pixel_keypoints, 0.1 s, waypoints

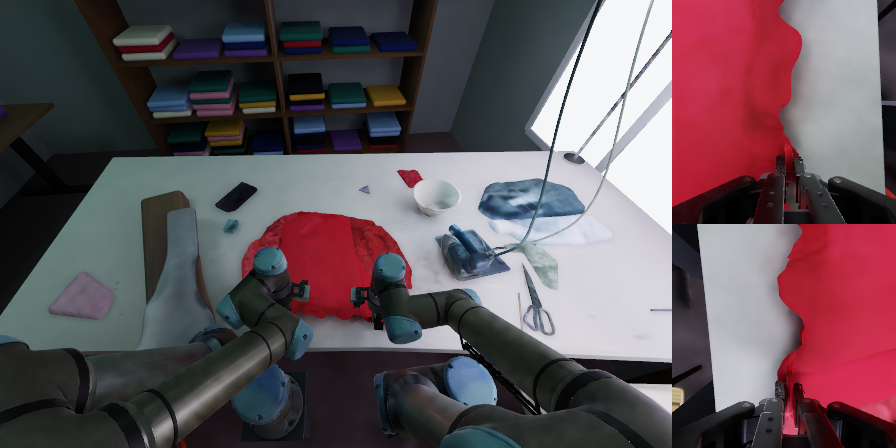R 127 304 890, -1 65 76, 8 -76 65, 9. L -162 287 903, 0 65 76, -8 76 -64, 9. Camera 909, 0 -65 -76

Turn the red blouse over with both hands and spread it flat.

R544619507539659491539628520 L445610507449650491453619520
